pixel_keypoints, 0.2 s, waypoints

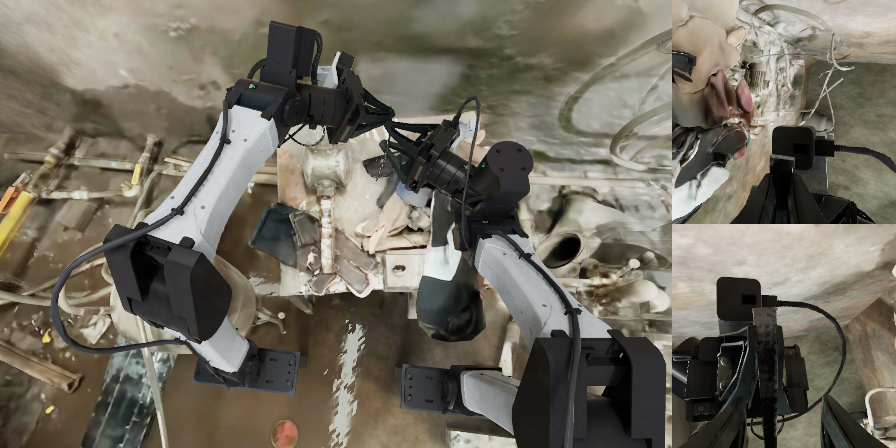R 90 -144 552, -79 -57 23, -9 48 87, 41. L 82 -183 562, 91 -2 41, 36 -42 -83, 10. Camera 745, -4 -37 -93

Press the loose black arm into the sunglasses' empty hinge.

R617428499559351502550387494 L482325500551331508545344493
